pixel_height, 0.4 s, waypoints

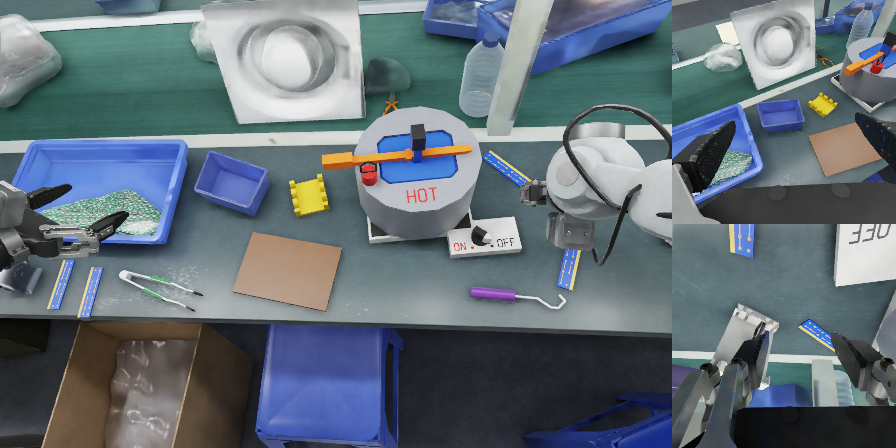R 278 748 409, 13 88 46, -99 8 13, 59. L -391 519 319, 38 56 74, 89 0 -46, 100. Camera 850, -11 89 45, 99 12 0

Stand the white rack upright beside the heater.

R574178112507557506501
